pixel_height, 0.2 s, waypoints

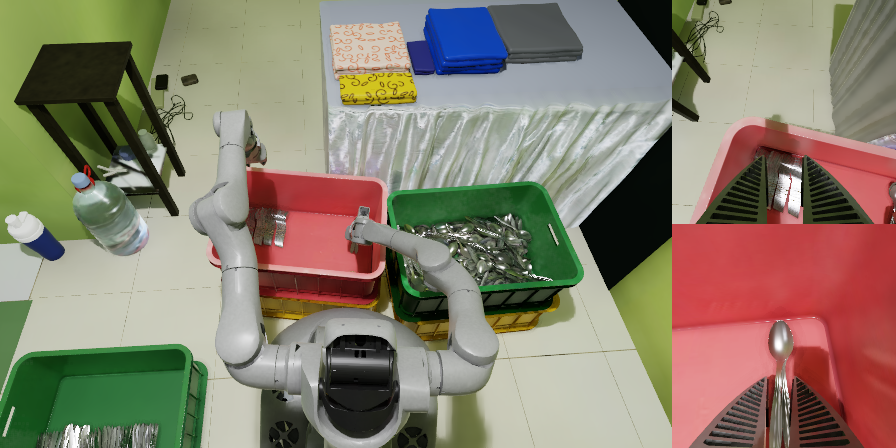R 92 1440 873, -1 87 49, 98 10 -15, 25. L -274 1099 955, -5 89 45, 99 -1 13, 39. Camera 1481, 0 84 54, 100 -1 0

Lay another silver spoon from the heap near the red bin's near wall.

R358228086501500501512 L256163382500500500499
